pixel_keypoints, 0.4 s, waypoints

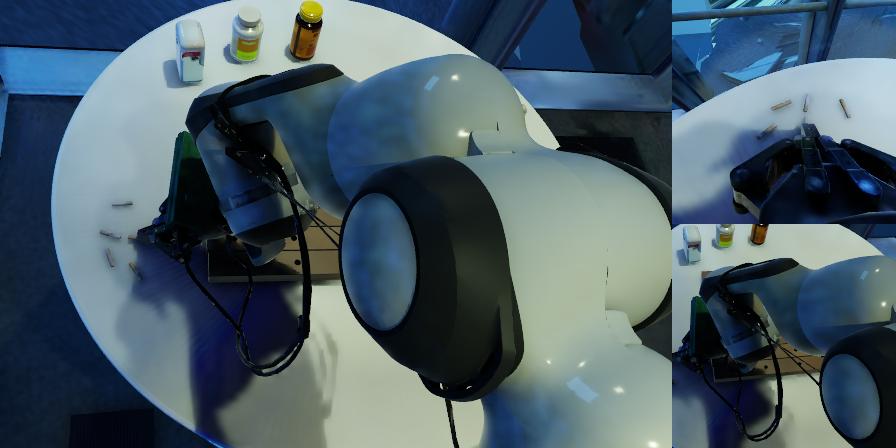R -273 17 898, -84 27 47, -1 -87 49, 4. Camera 850, 21 -48 -85

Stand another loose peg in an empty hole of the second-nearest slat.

R367424402320493432321475430
